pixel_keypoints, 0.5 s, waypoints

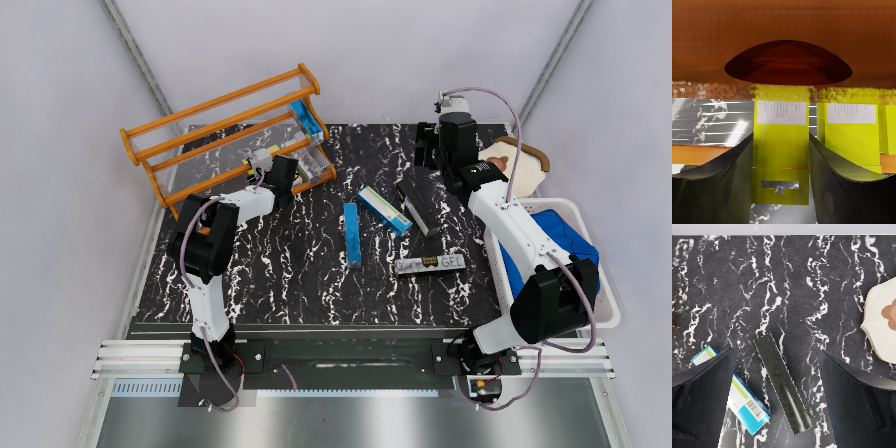R 233 -180 890, 0 -55 83, 100 -1 -1, 67. L -203 -93 1098, -42 -29 86, 85 -46 25, 38. Camera 941, -2 -51 -86

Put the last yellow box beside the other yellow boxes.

R608421500577390500615389500 L444468504440448502426459505
